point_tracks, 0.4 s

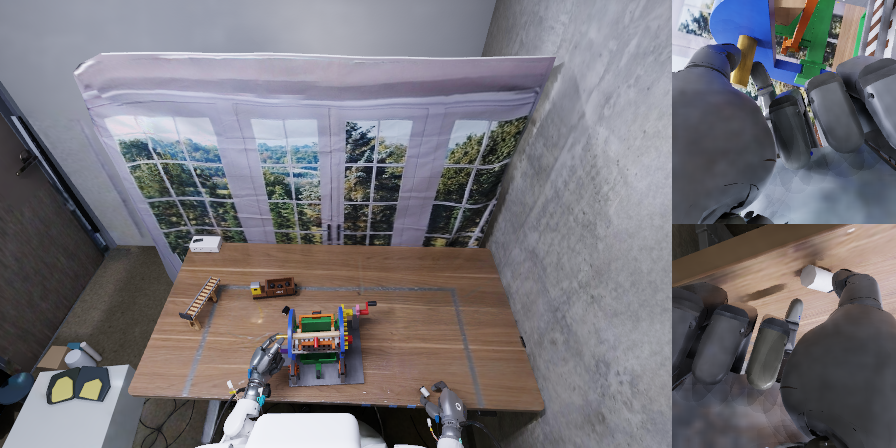R 321 587 1219, -27 31 91, -83 40 -38, 36, tips -74 -139 227, -72 -184 229, -35 -148 128, -15 -150 123, 1 -156 117. L -179 378 1176, 76 -65 1, -7 -7 99, 12, tips -53 160 216, -54 181 218, -27 155 120, -5 155 118, 13 161 109. Camera 1312, -1 -70 -71
0: (448.4, 398.7, 1.109)
1: (434.8, 389.2, 1.229)
2: (423.0, 398.6, 1.208)
3: (-0.074, -0.139, 0.227)
4: (-0.072, -0.184, 0.229)
5: (-0.035, -0.148, 0.128)
6: (-0.015, -0.150, 0.123)
7: (0.001, -0.156, 0.117)
10: (254.9, 360.6, 1.175)
11: (282.8, 335.4, 1.192)
12: (282.0, 339.2, 1.160)
13: (-0.053, 0.160, 0.216)
14: (-0.054, 0.181, 0.218)
15: (-0.027, 0.155, 0.120)
16: (-0.005, 0.155, 0.118)
17: (0.013, 0.161, 0.109)

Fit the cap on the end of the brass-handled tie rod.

0: (445.8, 398.2, 1.122)
1: (432.8, 388.7, 1.242)
2: (420.7, 398.4, 1.220)
4: (-0.072, -0.183, 0.228)
10: (254.9, 360.6, 1.175)
11: (282.7, 336.1, 1.186)
12: (282.2, 338.4, 1.166)
13: (-0.053, 0.159, 0.217)
14: (-0.053, 0.180, 0.218)
